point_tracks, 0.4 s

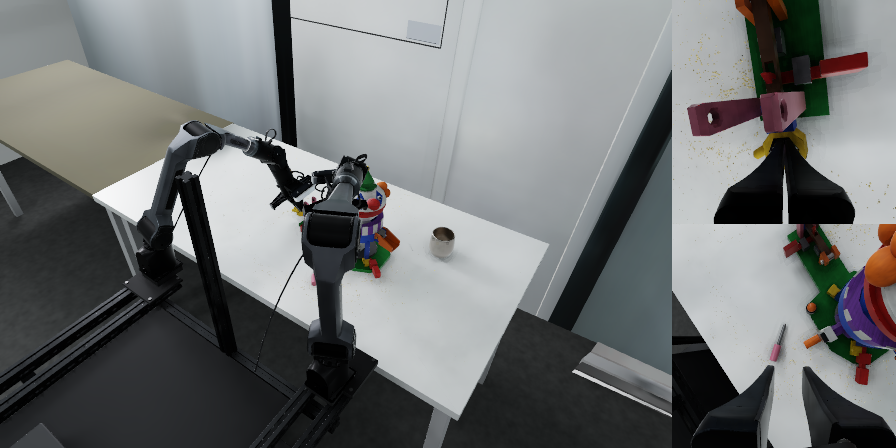R -16 -4 1171, -22 52 82, 95 -10 31, 22. L -118 -53 1495, 33 70 63, -73 61 -31, 0. Camera 948, 1 -77 -63
0: (340.3, 195.9, 1.073)
1: (322.2, 223.3, 1.165)
2: (337.5, 221.7, 1.178)
10: (286.0, 180.5, 1.420)
11: (298.3, 210.0, 1.492)
12: (302.8, 206.3, 1.498)

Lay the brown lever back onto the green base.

0: (340.3, 196.1, 1.073)
1: (322.1, 223.3, 1.165)
2: (337.4, 221.8, 1.178)
10: (285.8, 167.8, 1.391)
11: (298.2, 198.4, 1.464)
12: (302.8, 194.7, 1.470)
